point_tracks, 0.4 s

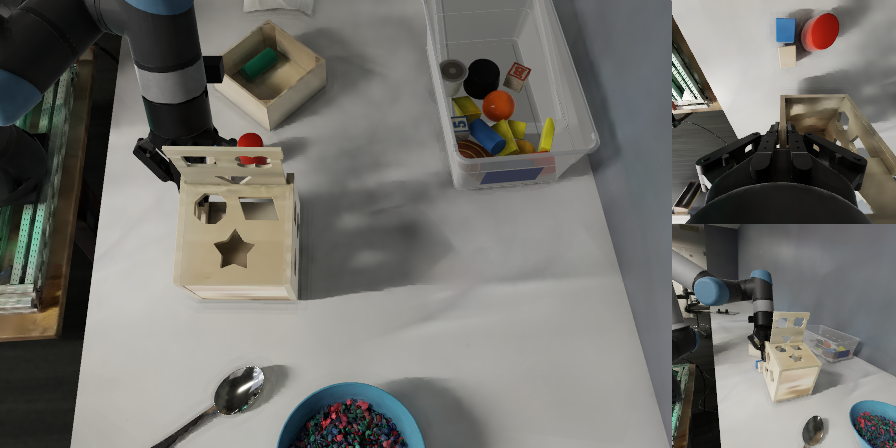R -187 -43 832, 0 74 67, 100 0 -1, 10. Camera 841, -1 -45 -89
0: (179.2, 113.4, 0.752)
1: (183.1, 191.5, 0.832)
2: (206.0, 191.6, 0.832)

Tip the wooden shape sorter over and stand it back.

0: (196.9, 112.0, 0.713)
1: (205.2, 178.4, 0.812)
2: (220.4, 180.0, 0.811)
